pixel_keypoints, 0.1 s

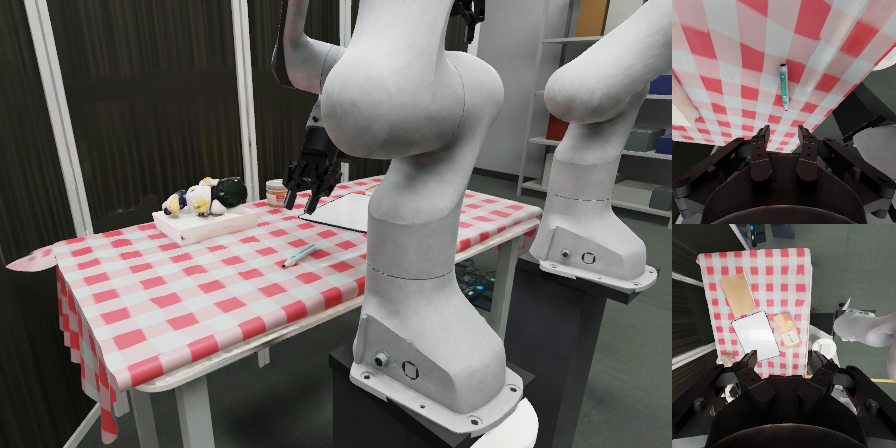R 268 -426 1001, -2 93 37, 62 30 -72, 85. L -74 -42 885, -32 93 -15, 82 20 -53, 45. Camera 378, 0 -94 -33

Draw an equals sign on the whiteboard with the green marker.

R621138497597221497633220496 L485405515480486507453478509
